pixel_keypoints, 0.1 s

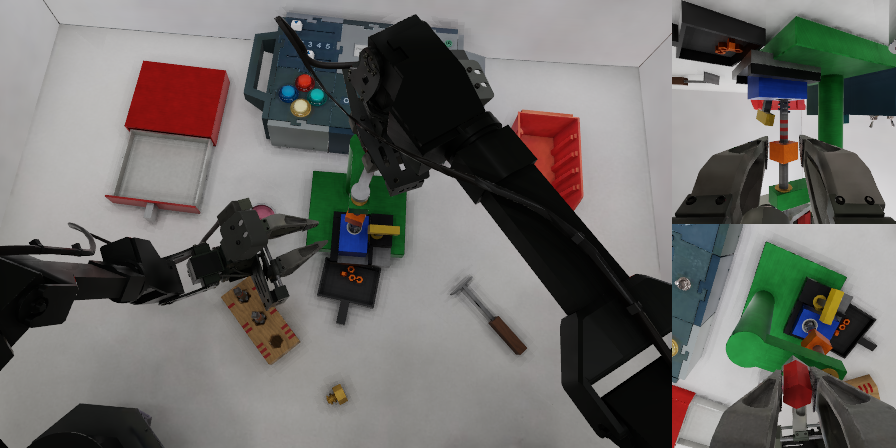R 46 -83 588, -2 29 96, 32 91 -27, 18. L -31 16 694, 86 -26 43, -40 -88 27, 27. Camera 774, 1 -29 -96

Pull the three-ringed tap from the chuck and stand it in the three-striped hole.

R518325499510390495516412504 L401553500472494501486540499
